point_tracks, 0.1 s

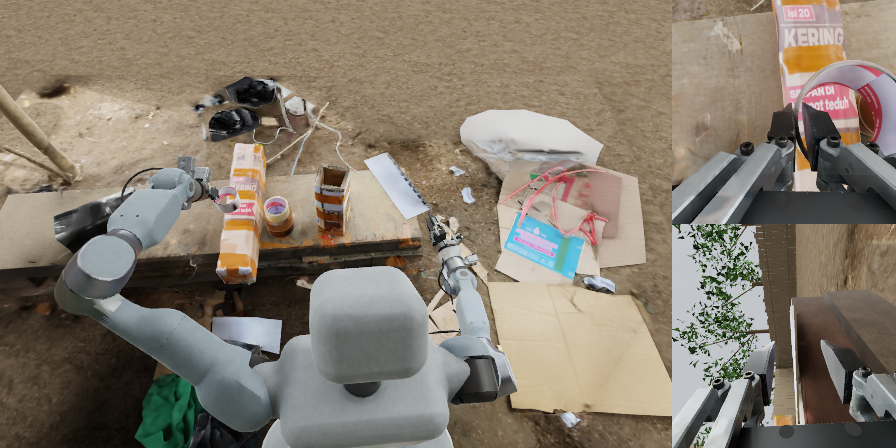R 368 -26 1439, -27 -80 54, 1 56 83, 40. L -403 -93 1228, 5 2 100, 100 2 -5, 8. Camera 1186, -2 -56 -83
0: (442.0, 242.6, 1.374)
1: (430.6, 213.1, 1.414)
2: (427.5, 221.8, 1.464)
10: (201.5, 192.7, 1.109)
11: (220.6, 196.4, 1.228)
12: (212.4, 196.2, 1.229)

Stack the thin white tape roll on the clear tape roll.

10: (212.8, 191.2, 1.114)
11: (229.7, 195.1, 1.233)
12: (223.9, 194.9, 1.234)
